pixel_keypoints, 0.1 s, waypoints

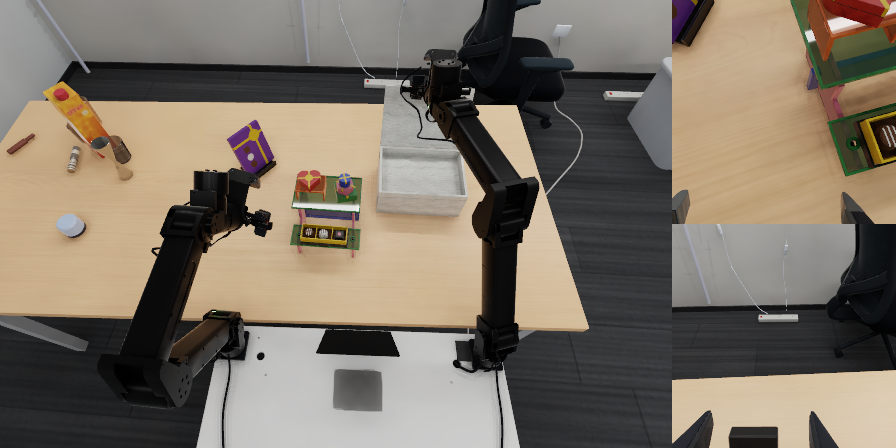R 258 -383 970, 9 -63 77, 100 7 -6, 44. L -200 -26 852, 24 -13 96, 93 31 -19, 70. Camera 905, -2 -51 -86

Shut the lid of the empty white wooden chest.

R601312501585288501605290502 L389492500435493499398474501
